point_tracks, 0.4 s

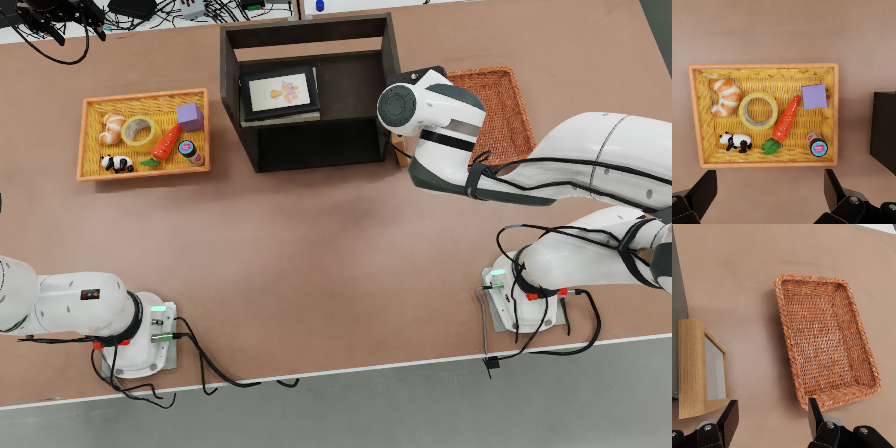R 231 -250 974, 38 -16 91, 92 -5 -39, 63. L -558 -405 873, 4 31 95, 100 -10 -1, 89. Camera 1113, -1 -31 -95
0: (420.4, 119.2, 0.865)
1: (412.6, 125.7, 0.990)
2: (446.4, 120.6, 0.958)
10: (44.2, -5.4, 0.759)
11: (108.9, 38.9, 0.872)
12: (60.3, 44.0, 0.874)

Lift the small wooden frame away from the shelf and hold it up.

0: (407.2, 142.7, 0.890)
1: (396.8, 139.1, 1.012)
2: (429.3, 133.5, 0.985)
